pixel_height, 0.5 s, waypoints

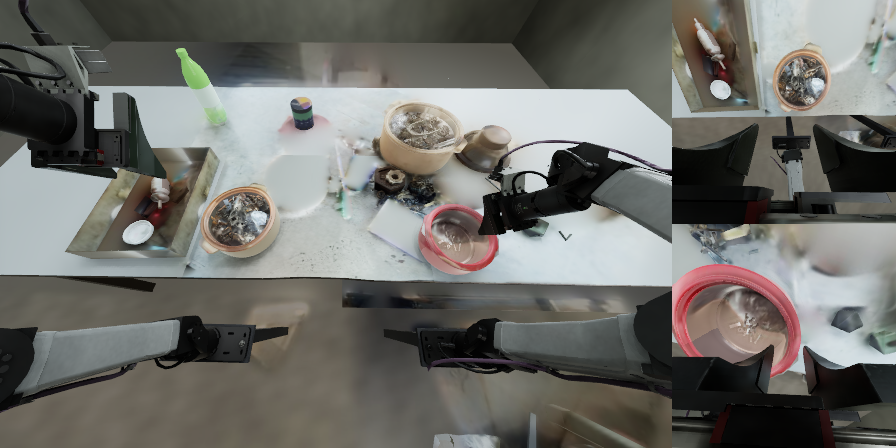R 424 482 234, -10 94 32, 97 2 24, 47. L -348 252 233, 3 88 47, 100 -2 -3, 87. Camera 563, 0 89 46, 100 0 0

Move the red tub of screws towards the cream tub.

R485228063504501499499
